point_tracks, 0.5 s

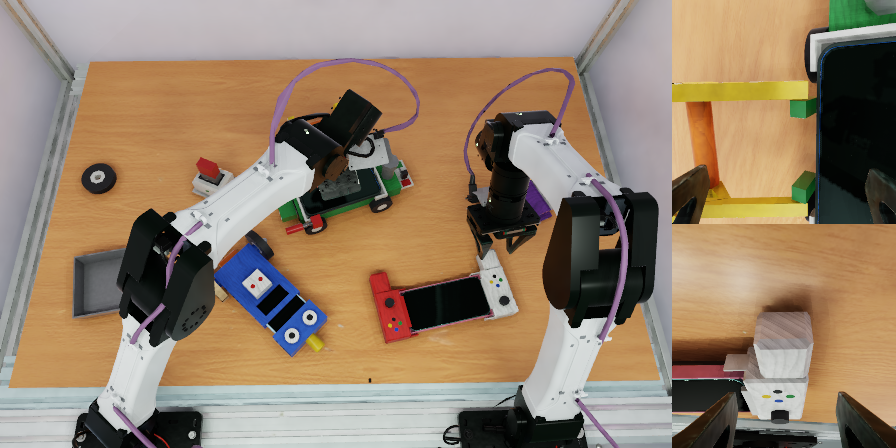R 284 46 858, 8 74 67, 98 -18 9, 51. L -2 -118 873, 6 -14 99, 26 96 12, 81. Camera 863, 1 -40 -92
0: (506.3, 197.7, 0.778)
1: (476.6, 253.9, 0.855)
2: (514.4, 246.4, 0.861)
10: (330.3, 159.3, 0.754)
11: (342.2, 186.0, 0.879)
12: (327.9, 131.4, 0.867)

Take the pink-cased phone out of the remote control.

0: (506.4, 197.7, 0.778)
1: (476.8, 253.7, 0.855)
2: (514.3, 246.3, 0.861)
10: (346.6, 197.3, 0.694)
11: (361.0, 231.5, 0.813)
12: (342.1, 167.7, 0.814)
